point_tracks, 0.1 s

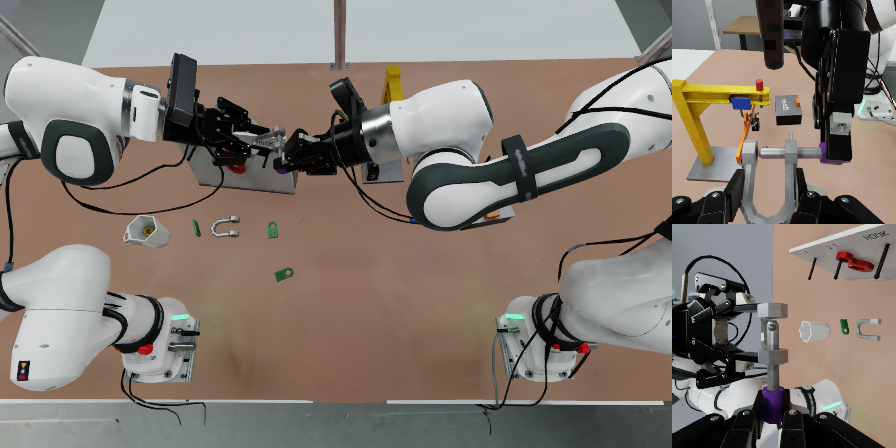R -100 -110 582, -89 18 42, 46 27 85, 18. L -142 -161 605, 86 11 51, 10 92 -37, 46. Camera 935, -1 -36 -93
0: (339.5, 147.4, 0.531)
1: (276.7, 161.2, 0.566)
2: (288.8, 169.9, 0.598)
10: (197.9, 125.5, 0.544)
11: (264.2, 156.1, 0.593)
12: (263.7, 128.4, 0.617)

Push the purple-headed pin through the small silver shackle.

0: (339.8, 141.2, 0.537)
1: (280.1, 158.0, 0.577)
2: (286.4, 162.8, 0.594)
10: (197.9, 125.5, 0.544)
11: (264.1, 147.7, 0.600)
12: (263.8, 136.2, 0.610)
